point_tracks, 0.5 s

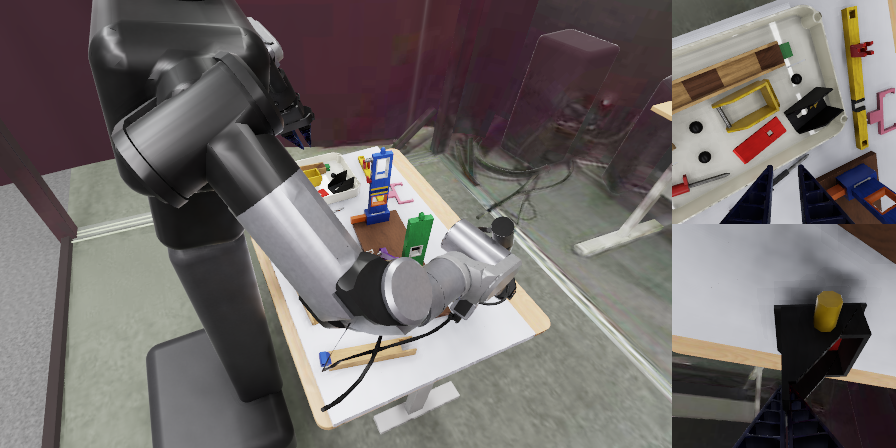R 352 134 904, 35 35 87, -71 -51 49, 4. L -86 -226 1114, 35 51 78, 93 -26 -24, 21. Camera 821, 0 -69 -72
0: (487.3, 268.9, 0.799)
1: (492.4, 284.9, 0.898)
2: (483.2, 279.0, 0.910)
10: (287.1, 114.0, 1.020)
11: (312.4, 142.7, 1.109)
12: (299.3, 147.1, 1.119)

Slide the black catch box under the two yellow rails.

0: (465.5, 272.1, 0.768)
1: (474.7, 289.8, 0.863)
2: (467.4, 284.0, 0.874)
10: (287.1, 114.0, 1.020)
11: (312.3, 142.7, 1.109)
12: (299.4, 147.1, 1.119)
